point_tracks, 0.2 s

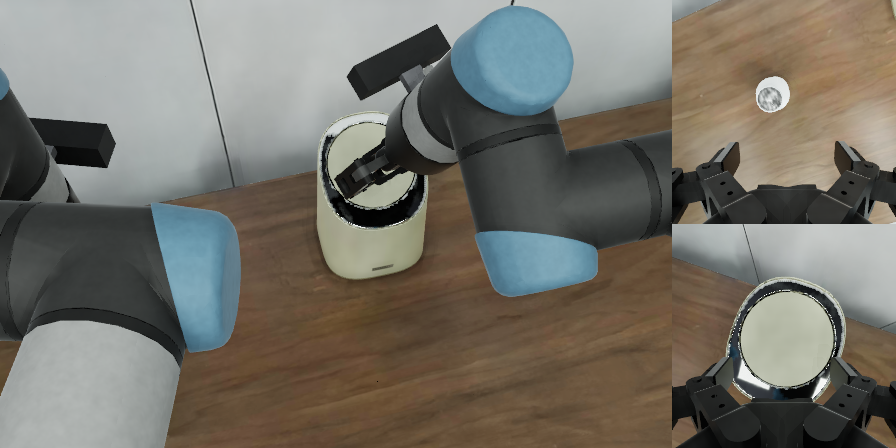R 55 -62 735, -24 17 96, 83 -48 29, 85. L -232 63 630, 1 51 86, 99 9 -6, 85. Camera 780, 0 -52 -86
0: (427.2, 133.3, 0.620)
1: (346.7, 189.2, 0.720)
2: (424.8, 145.0, 0.750)
10: (36.0, 226.3, 0.527)
11: (141.2, 297.8, 0.627)
12: (31.2, 287.0, 0.633)

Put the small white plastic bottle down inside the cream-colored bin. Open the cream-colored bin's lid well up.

0: (427.3, 133.1, 0.620)
1: (346.7, 189.1, 0.719)
2: (424.8, 144.9, 0.750)
10: (43.2, 211.2, 0.579)
11: (139.5, 275.2, 0.682)
12: (35.2, 274.2, 0.683)
